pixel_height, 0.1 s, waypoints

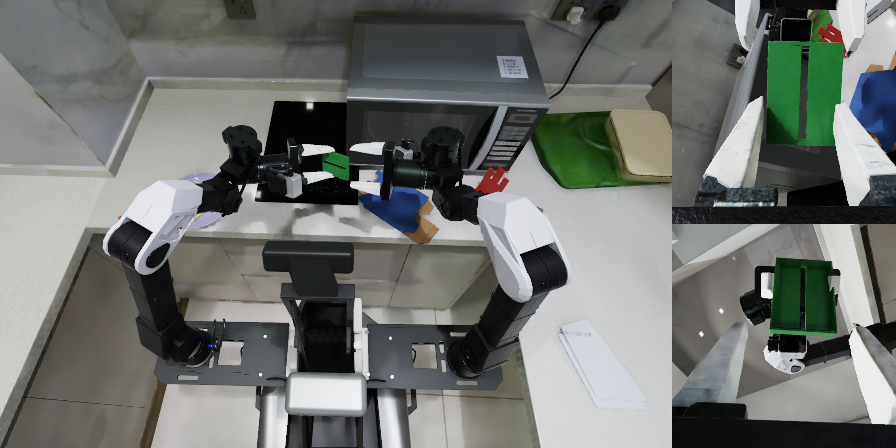R 30 590 467, -97 12 23, 0 88 -47, 77. L -32 603 491, 97 12 19, -2 88 -47, 50. Camera 888, -2 87 49, 100 2 0

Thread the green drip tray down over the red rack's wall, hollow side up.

R349168294499500500499 L327164286499499501489
